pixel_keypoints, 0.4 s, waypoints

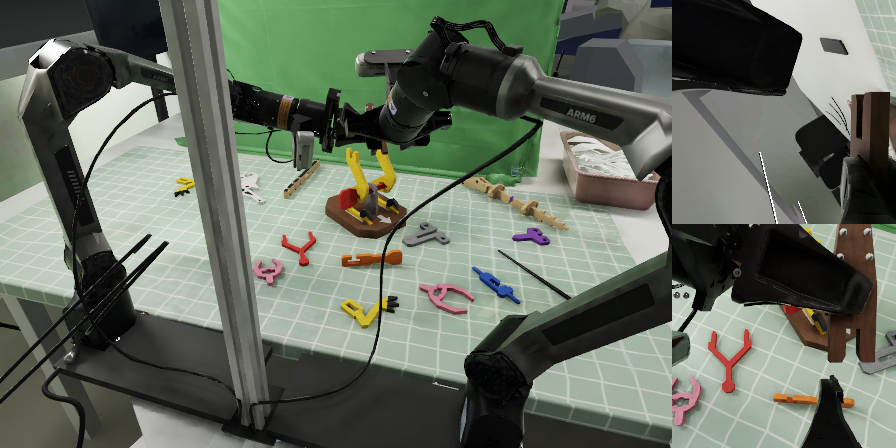R 78 -125 656, -11 17 98, 99 -10 12, 43. L 59 -150 720, 97 25 -3, -8 41 91, 8. Camera 531, 0 -84 -54

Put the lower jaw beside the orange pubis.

R564346574527393561562388561 L466340500534371495536361505
